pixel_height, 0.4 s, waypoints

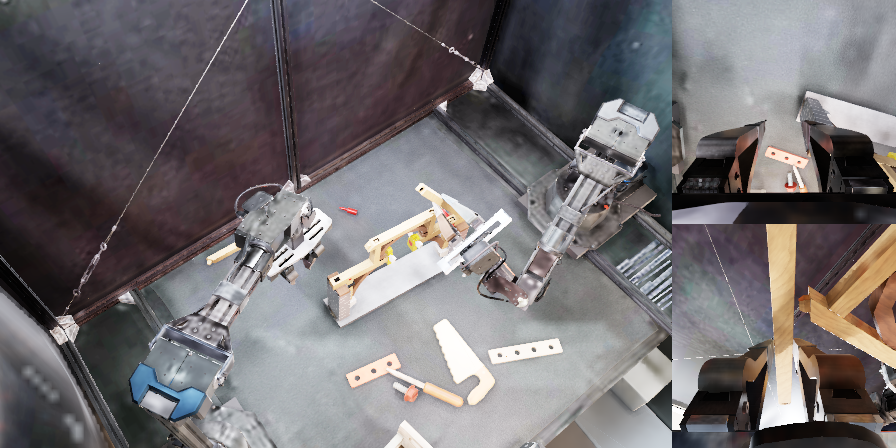R 193 943 613, -63 -29 72, -72 56 -41, 13. L -67 1027 515, -1 100 -1, 69 1 73, 34. Camera 1215, 0 86 52, 100 0 0

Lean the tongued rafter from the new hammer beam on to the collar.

R440203272501500498487 L299272188500500500501
